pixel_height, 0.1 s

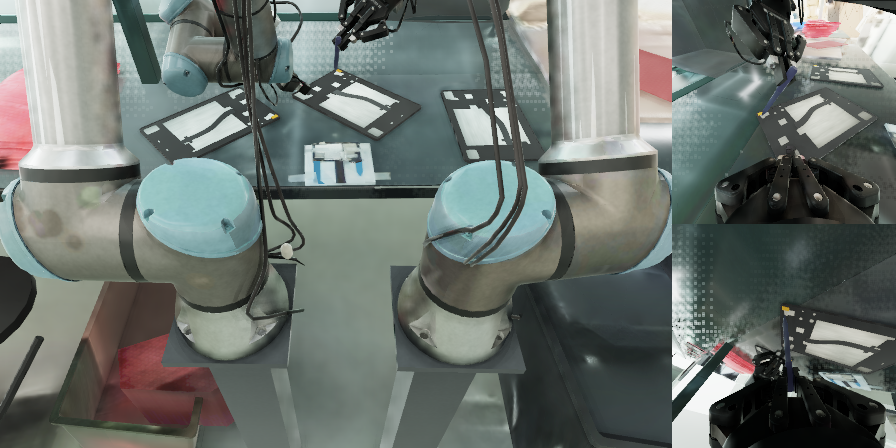R 9 453 936, -68 58 -44, 70 34 -62, 12. L -73 541 900, 68 69 23, 32 0 -95, 0. Camera 562, 0 74 67, 100 0 0

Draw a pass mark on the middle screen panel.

R356049106500500499489 L304088020500500500501
